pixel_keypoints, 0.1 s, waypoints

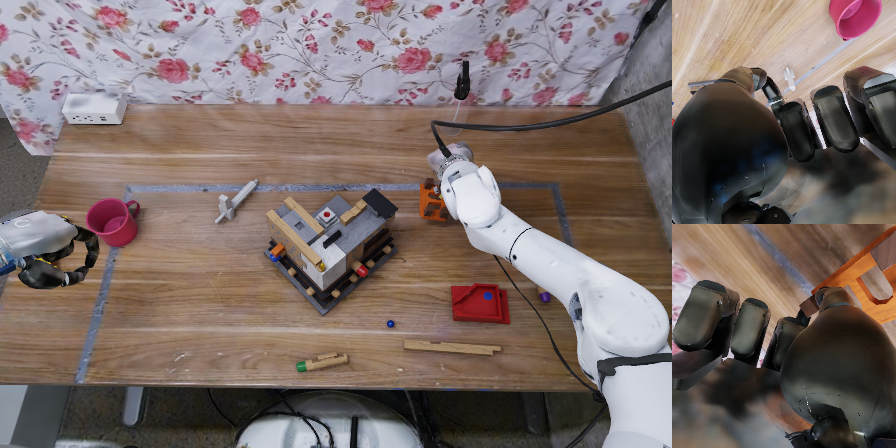R 241 -87 1151, 14 45 88, -8 89 -44, 12, tips 4 -160 235, 4 -181 237, 9 -150 145, 31 -152 139, 49 -153 126. L -402 74 840, 26 50 83, 9 -87 49, 0, tips -25 169 216, -27 176 217, -17 159 128, 3 163 122, 21 171 111. Camera 1041, 0 -49 -87

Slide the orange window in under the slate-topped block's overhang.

R613402493605438493604450499m500500500 L203513500259557499255574499t500500500i500500500
